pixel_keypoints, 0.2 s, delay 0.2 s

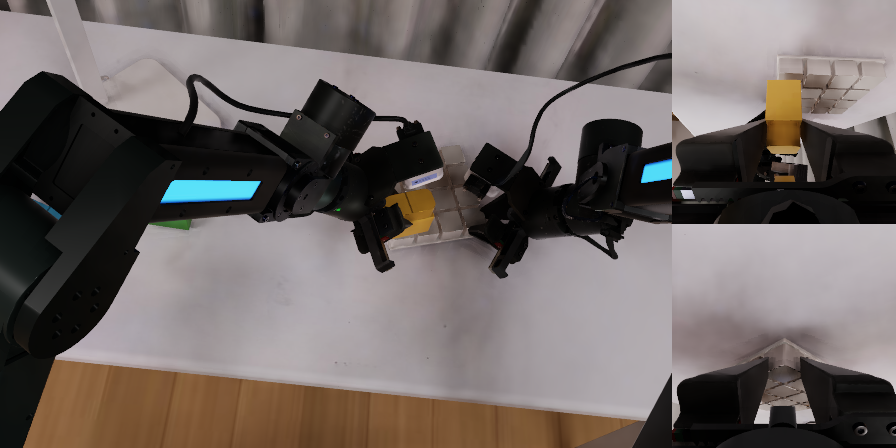R 182 -1 836, -54 9 83, -53 73 -43, 26. L 72 -13 757, 62 19 77, -27 -86 43, 29. Camera 739, 9 -47 -88

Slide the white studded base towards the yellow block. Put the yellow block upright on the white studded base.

R707474507629492492625511504 L498430517557451509563472526
